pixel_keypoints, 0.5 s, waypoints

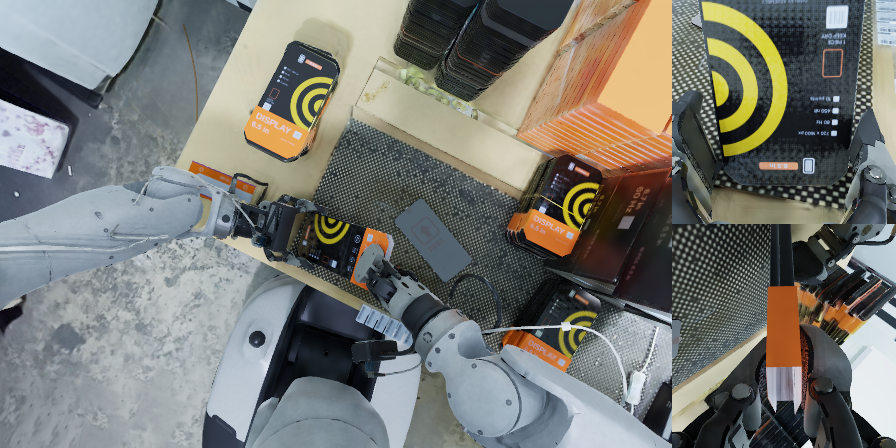R 50 52 579, -52 -54 66, -70 -17 -70, 14. L -31 25 669, 92 23 31, -26 96 6, 91. Camera 708, 0 3 -100

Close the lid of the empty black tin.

R577628521532551516520547522 L416498500476559499490483501
